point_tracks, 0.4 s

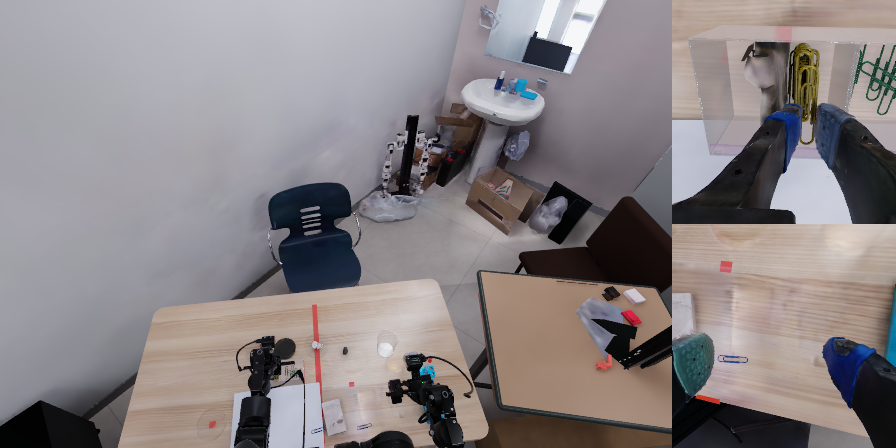R 193 483 1030, -31 25 92, 95 -1 32, 60. L -217 510 1187, 1 55 84, 99 -10 5, 8. Camera 1281, -3 -67 -74
0: (421.4, 392.1, 0.920)
1: (388.2, 386.2, 1.017)
2: (411.7, 382.1, 1.042)
10: (267.3, 363.6, 1.087)
11: (277.6, 370.2, 1.188)
12: (269.6, 371.2, 1.187)

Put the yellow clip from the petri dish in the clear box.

0: (421.3, 392.1, 0.920)
1: (388.1, 386.1, 1.017)
2: (411.6, 382.1, 1.042)
10: (268.4, 364.5, 1.095)
11: (281.0, 370.9, 1.196)
12: (268.7, 372.3, 1.194)
